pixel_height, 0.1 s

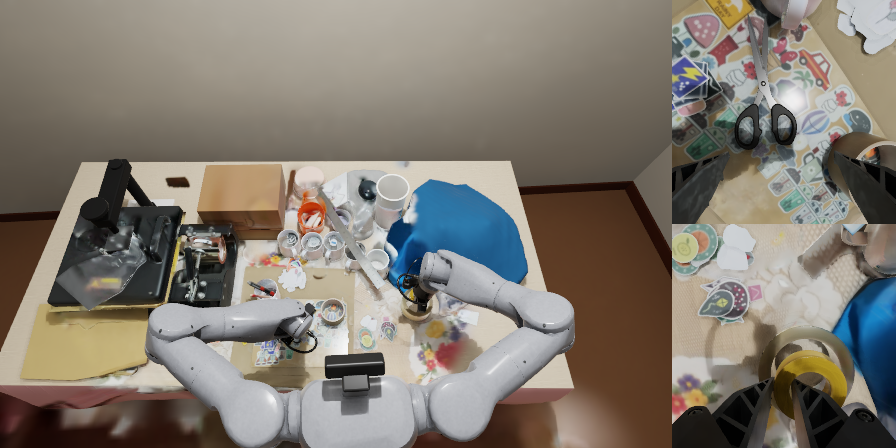R 250 1276 469, -11 99 0, 20 2 98, 12. L -129 1307 391, -1 98 20, 61 -15 78, 81. Camera 1391, -1 86 52, 100 1 0

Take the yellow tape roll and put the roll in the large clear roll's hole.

R419300106499500488488 L301330059492493515501
